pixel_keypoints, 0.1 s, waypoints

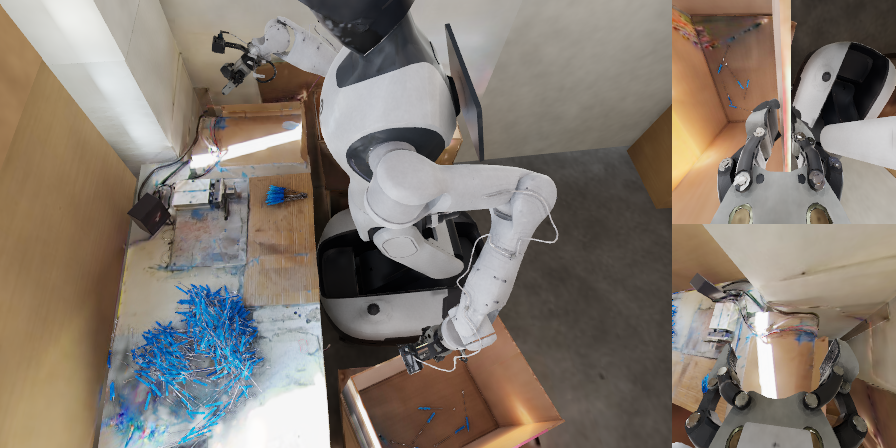R -374 -458 1357, -79 53 32, -17 -68 71, 120. L 240 348 1148, -31 48 82, -37 -86 36, 9. Camera 1556, 0 -48 -88

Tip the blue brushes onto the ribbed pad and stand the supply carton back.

R414259500387309501388280500 L621690455595699458597710461
